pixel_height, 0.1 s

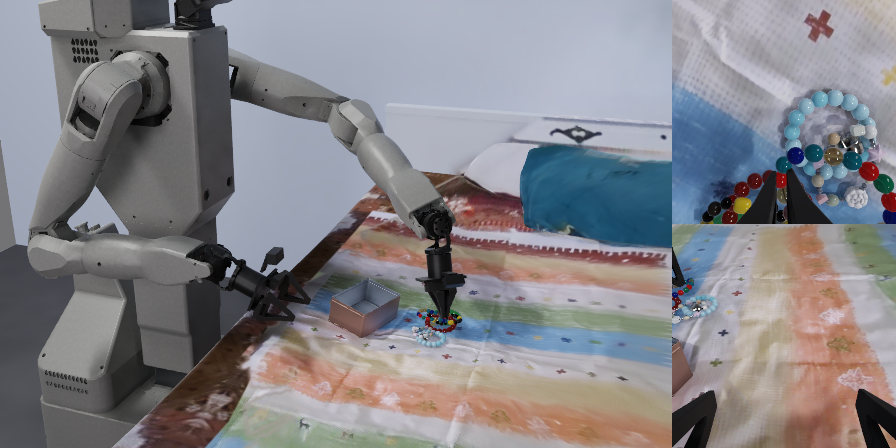R -83 751 1531, 88 36 -30, -33 1 -94, 89. L 250 822 1637, 9 95 -31, -98 2 -22, 6. Camera 880, 0 34 94, 100 0 0

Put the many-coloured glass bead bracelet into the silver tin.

L439298097504516495494
